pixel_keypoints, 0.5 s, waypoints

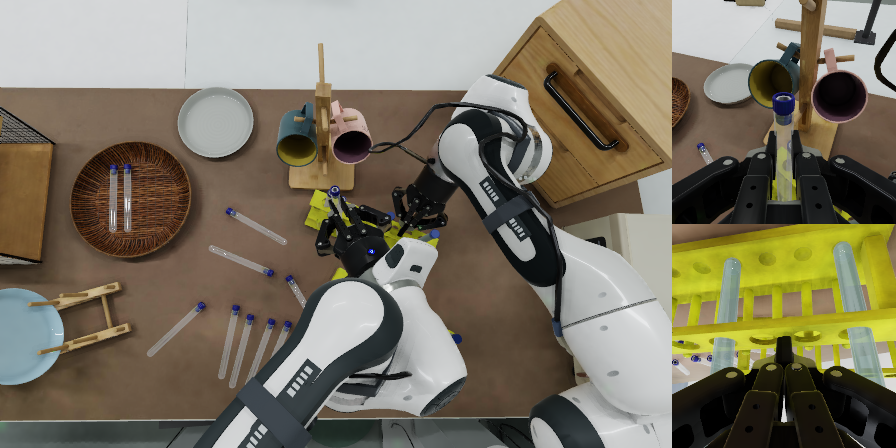R 142 15 805, -38 69 62, 85 53 -7, 0. L 3 -32 655, -35 -66 67, 93 -35 14, 15. Camera 897, 2 -16 -99

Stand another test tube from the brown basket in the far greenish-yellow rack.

R595451516563508516568514516 L543560574528466519518470524
